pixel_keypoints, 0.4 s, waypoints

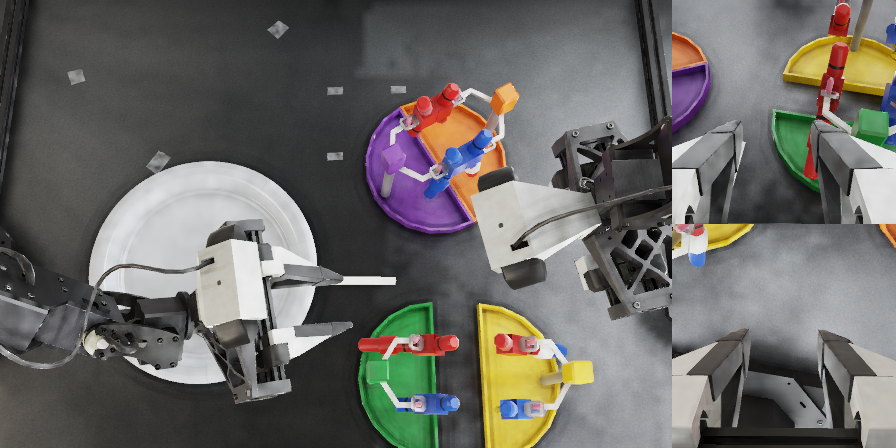R 220 20 636, 1 28 96, -23 -93 27, 37. L -1 73 646, 87 -2 50, 18 94 -28, 37. Camera 802, 0 -28 -96

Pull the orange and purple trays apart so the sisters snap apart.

R722200611701335594668261591 L424479571540472578511395575
